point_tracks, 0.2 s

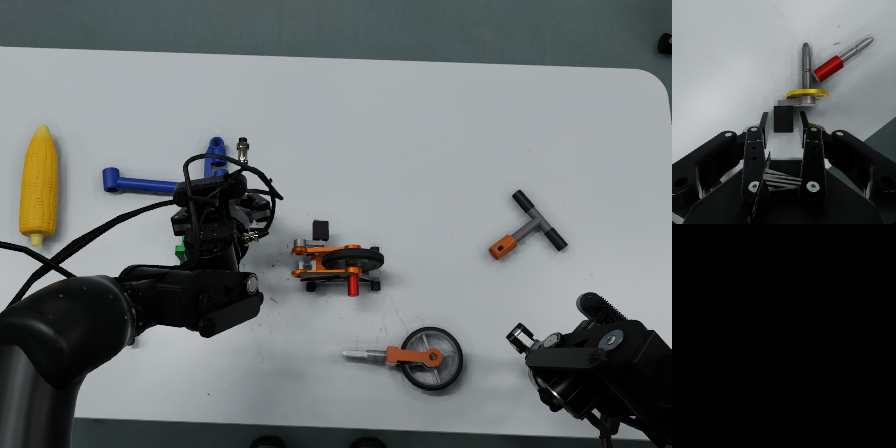R 286 193 999, 13 16 98, 71 67 -20, 34. L -165 -38 1073, -11 -37 92, 99 -16 5, 35. Camera 1044, 0 -30 -95
0: (559.2, 368.1, 0.882)
1: (529.3, 351.0, 1.005)
2: (560.0, 379.2, 0.994)
10: (221.0, 229.1, 0.963)
11: (242.4, 195.3, 1.075)
12: (205.6, 201.2, 1.072)

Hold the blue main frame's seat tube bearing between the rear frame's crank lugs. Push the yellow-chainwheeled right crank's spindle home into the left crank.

0: (557.6, 368.2, 0.889)
1: (527.6, 351.0, 1.012)
2: (558.5, 379.2, 1.001)
10: (221.5, 229.3, 0.972)
11: (243.0, 195.8, 1.084)
12: (205.8, 201.7, 1.081)
